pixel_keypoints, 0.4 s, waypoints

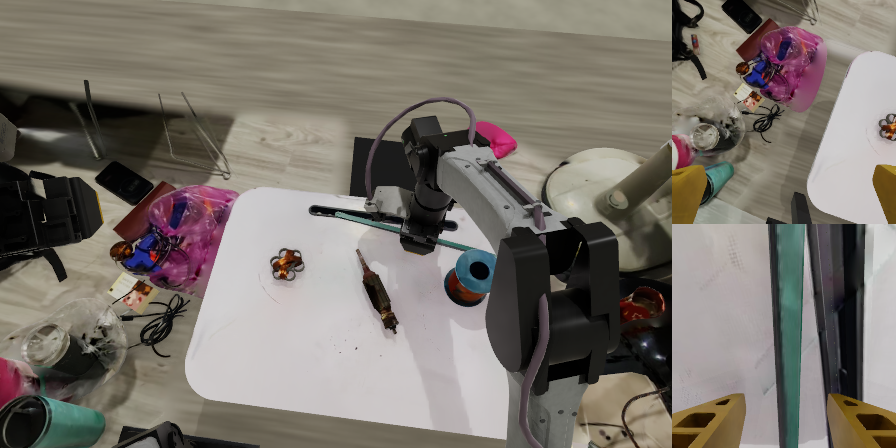R 151 17 746, 0 46 89, 29 -85 44, 43. L -321 -4 429, -9 -2 100, 98 -19 9, 94. Camera 696, 0 -43 -90

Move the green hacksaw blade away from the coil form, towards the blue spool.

R625453382590545389611469415 L119498501
